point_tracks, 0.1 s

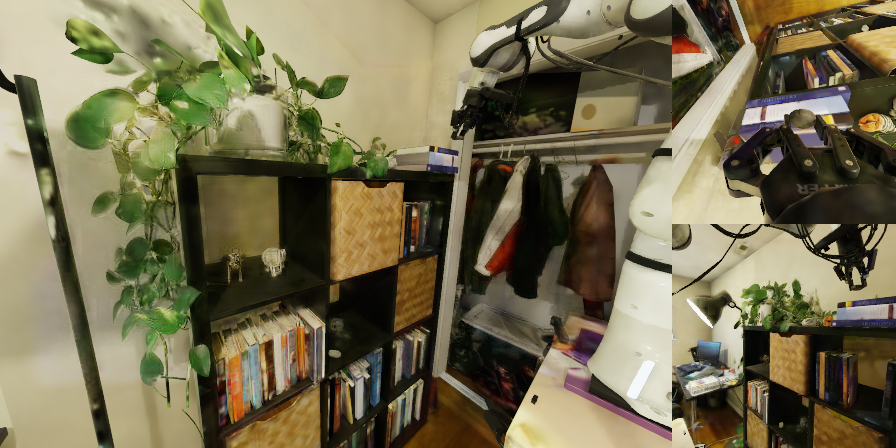R 497 -358 928, -17 82 54, -92 7 -39, 40. Camera -46, 2 -98 -19
0: (472.2, 103.5, 0.863)
1: (462.9, 136.7, 0.940)
2: (452.5, 135.6, 0.916)

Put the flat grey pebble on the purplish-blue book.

0: (464.9, 104.7, 0.915)
1: (453.6, 135.7, 0.985)
2: (450.2, 135.4, 0.977)
